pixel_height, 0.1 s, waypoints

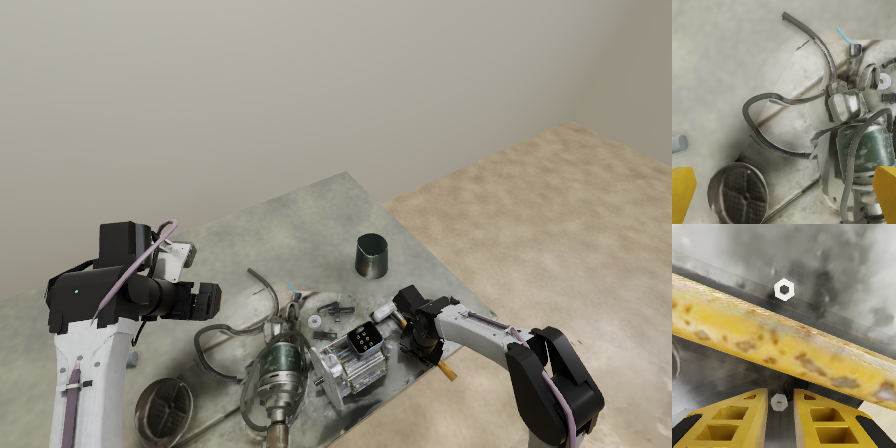R 226 861 354, 6 99 8, 85 -1 -53, 13. L -276 554 331, 3 87 50, 100 0 -5, 94. Camera 874, 1 72 69, 100 -2 0

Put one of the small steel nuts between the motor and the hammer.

R417354017499499501506 L185298320
